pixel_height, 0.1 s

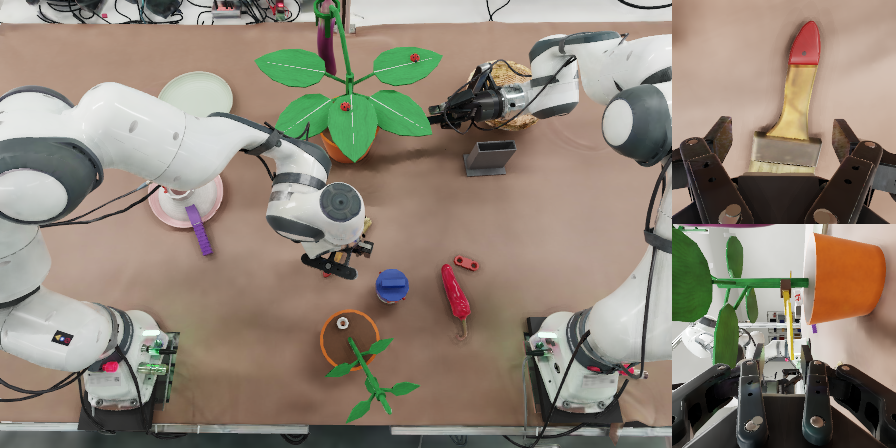R 236 890 620, -98 -1 -22, -1 100 -1, 36. L 8 982 304, 2 100 6, -95 -1 32, 74. Camera 1053, -1 94 35, 100 1 0

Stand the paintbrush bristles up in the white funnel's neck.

R432116162500500500499 L338248065499511500499
